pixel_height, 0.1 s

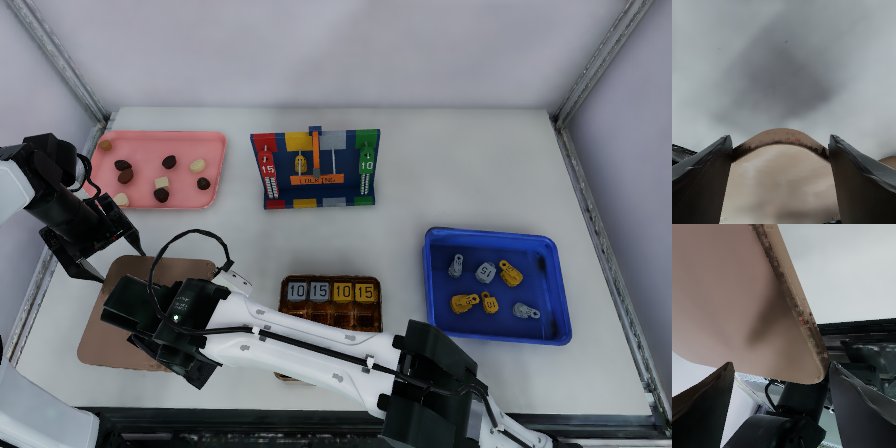R -250 623 122, -35 92 17, 79 39 -47, 65. L -385 636 285, 0 100 3, 72 -2 69, 69. Camera 737, 0 87 49, 100 0 0

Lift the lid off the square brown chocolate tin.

R157340121507506508499 L114276095488500493498
